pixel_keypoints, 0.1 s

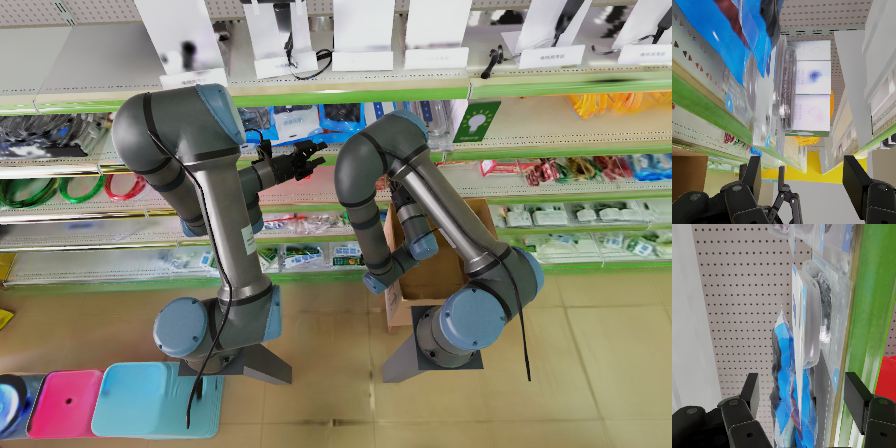R 176 -191 1114, -23 -86 45, 2 46 89, 60. L -39 -213 1041, 84 -41 36, 11 -53 -84, 58. Camera 953, -2 -46 -89

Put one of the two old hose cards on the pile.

R567455510556396506553422513 L452415500488382504486406497
